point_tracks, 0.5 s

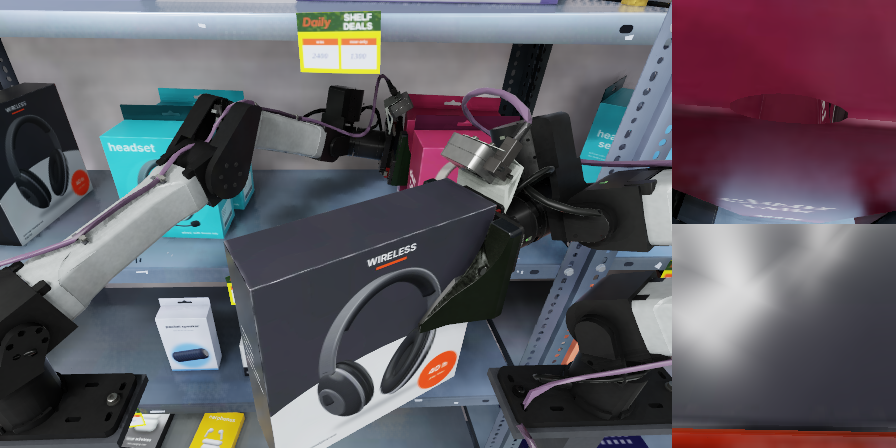R 72 70 386, -87 32 -37, -48 -47 74, 62. L 175 -111 794, 99 14 3, -5 52 -85, 86. Camera 424, 1 -84 -55
0: (496.6, 252.7, 0.430)
1: (437.0, 322.4, 0.355)
2: (384.7, 271.9, 0.416)
10: (363.8, 160.3, 0.791)
11: (425.9, 180.2, 0.749)
12: (418.9, 159.1, 0.839)

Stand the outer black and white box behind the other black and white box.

0: (496.6, 252.8, 0.430)
1: (422.1, 308.2, 0.371)
2: (396.5, 283.4, 0.401)
10: (354.0, 159.5, 0.794)
11: (414.1, 181.1, 0.748)
12: (411.0, 158.9, 0.837)
